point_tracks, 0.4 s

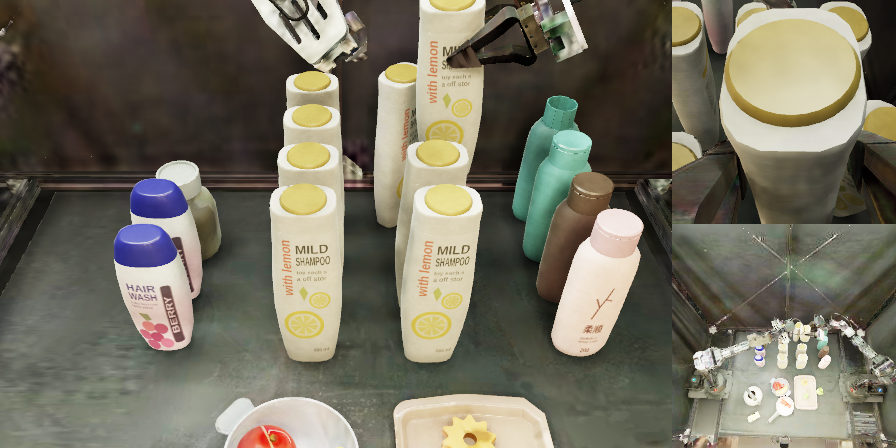R 117 -174 627, -85 33 40, 4 -73 68, 39. L 5 -195 638, 51 2 86, -49 -82 31, 52. Camera 577, -1 -75 -66
0: (581.4, -15.3, 0.579)
1: (459.3, 61.2, 0.607)
2: (454.0, 28.1, 0.647)
10: (267.3, -15.1, 0.535)
11: (323.3, -0.4, 0.649)
12: (359.0, 52.2, 0.627)

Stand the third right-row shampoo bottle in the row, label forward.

0: (555.3, 46.7, 0.633)
1: (441.2, 101.0, 0.655)
2: (438.1, 91.5, 0.671)
10: (294.8, -18.1, 0.566)
11: (335.7, 17.7, 0.686)
12: (377.0, 57.5, 0.654)
